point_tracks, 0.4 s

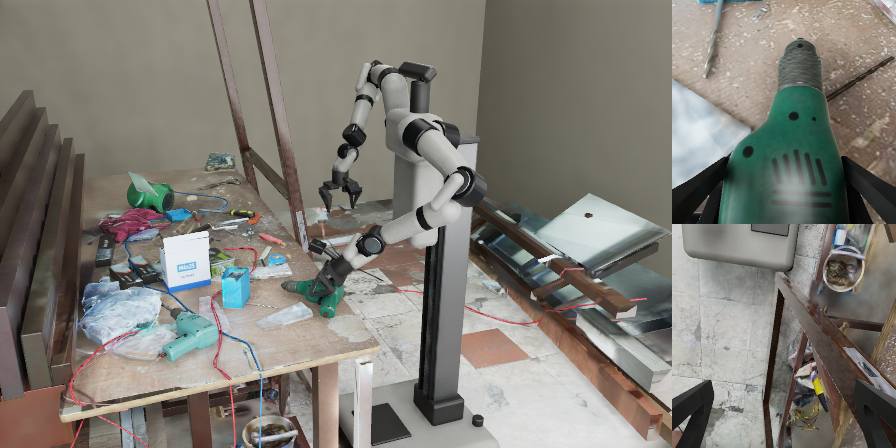R 16 -57 2153, 1 94 35, -88 17 -44, 89. L -57 180 1782, -71 59 39, 23 -33 92, 70. Camera 820, 0 -94 -34
0: (340.5, 173.5, 2.111)
1: (354.5, 204.9, 2.176)
2: (326.4, 209.9, 2.129)
10: (346.2, 263.4, 1.736)
11: (320.0, 281.0, 1.823)
12: (311.8, 294.3, 1.741)

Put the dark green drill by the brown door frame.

0: (340.5, 173.5, 2.111)
1: (354.5, 204.9, 2.176)
2: (326.3, 209.8, 2.129)
10: (345.5, 259.2, 1.732)
11: (317.3, 279.8, 1.801)
12: (312.8, 286.9, 1.755)
